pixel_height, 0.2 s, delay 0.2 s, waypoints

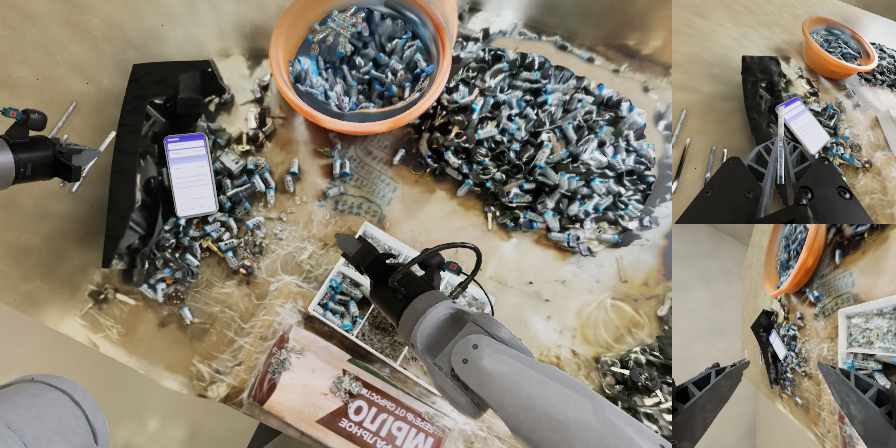R 24 741 193, -54 54 65, 48 83 -30, 77. L -394 801 371, 45 77 45, 85 -22 -48, 5. Camera 953, 0 95 30, 100 0 0

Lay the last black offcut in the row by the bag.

R353253213500501500501 L048150112507494513495
